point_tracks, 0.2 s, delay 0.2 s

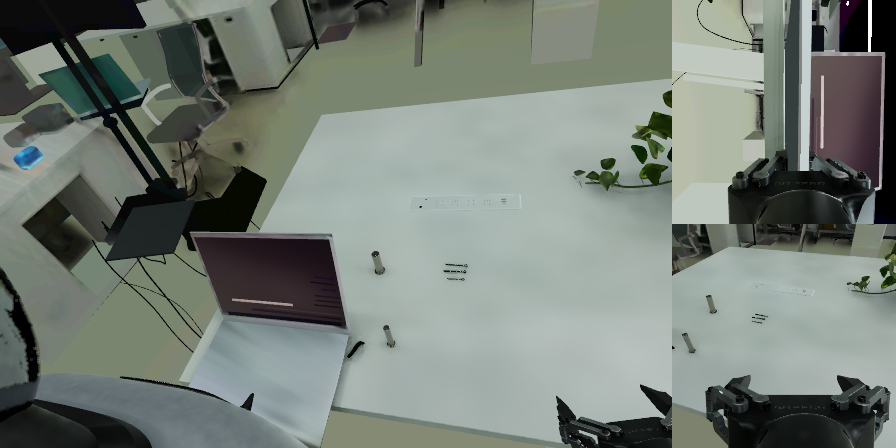R 346 221 555, 12 -15 98, 97 -20 -14, 102. L -174 366 872, 24 -71 66, -26 -71 -66, 17. Camera 801, -25 -71 -65
0: (654.7, 453.7, 0.437)
1: (549.5, 397.8, 0.564)
2: (647.0, 384.6, 0.546)
10: (228.5, 463.0, 0.792)
11: (248.6, 396.4, 0.860)
12: (255.6, 404.0, 0.884)

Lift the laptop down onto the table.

10: (231.8, 467.5, 0.791)
11: (250.7, 398.6, 0.852)
12: (261.0, 410.0, 0.889)
